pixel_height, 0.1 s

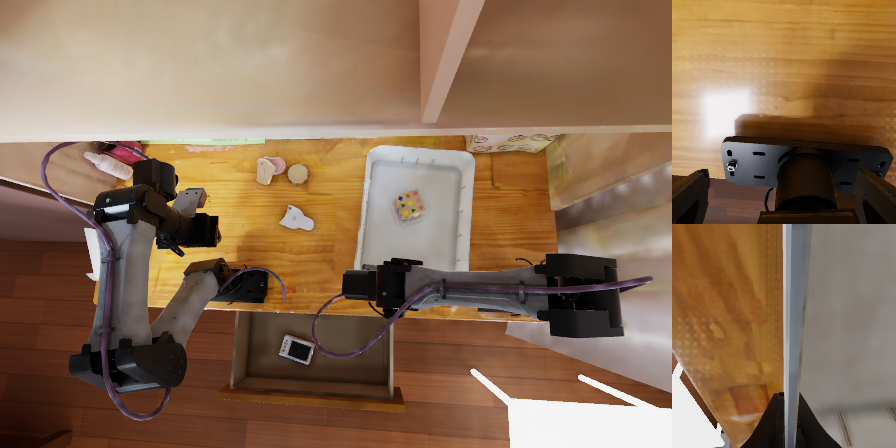R 87 783 6, 21 98 6, 12 -9 99, 2. L -382 713 104, -4 100 -8, 100 4 3, 73. Camera 1037, -10 98 18, 99 10 0

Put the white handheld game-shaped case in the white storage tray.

R409282254500500500498 L215245308492521503501
